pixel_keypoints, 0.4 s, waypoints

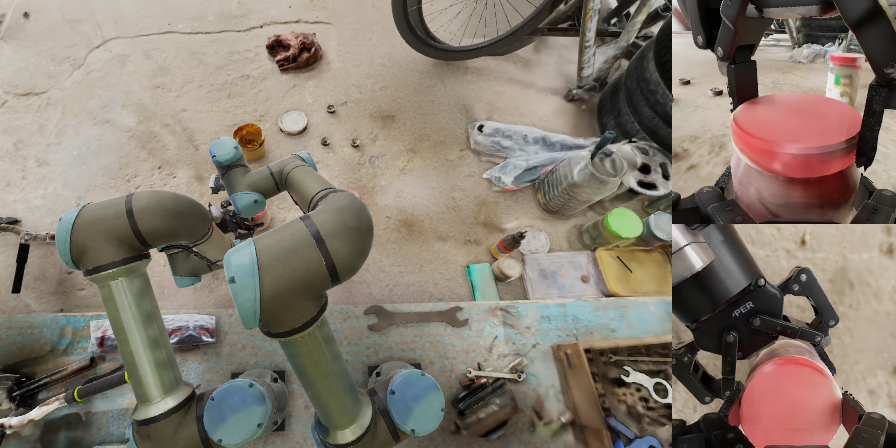R -267 -53 1123, 0 39 92, 8 -92 39, 79. L -262 -35 1173, 82 -26 50, 46 82 -33, 85. Camera 1132, 2 -38 -93

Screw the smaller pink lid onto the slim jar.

R409449500412492503423460496 L388498500428501502418469498
